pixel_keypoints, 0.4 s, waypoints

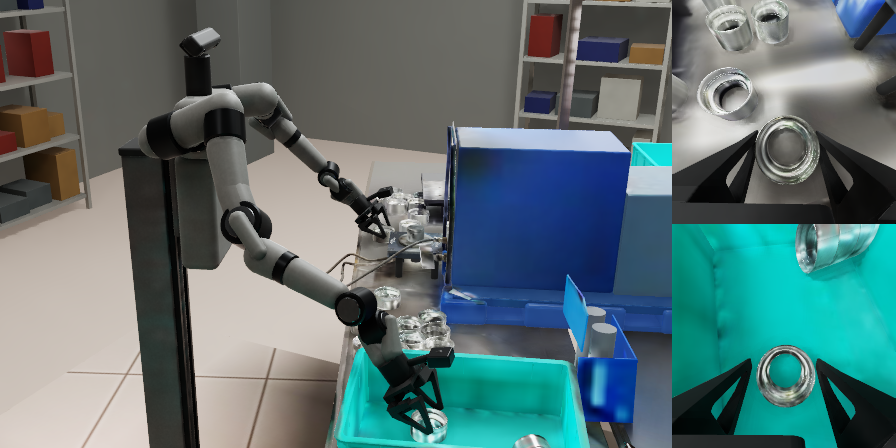R 178 355 1429, 59 80 5, -35 31 -89, 79. L 152 22 2388, 68 73 5, -29 33 -90, 68. Camera 869, 0 -94 -34

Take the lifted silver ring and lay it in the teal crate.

R558696498603752500589796496 L522462497546510501550499494
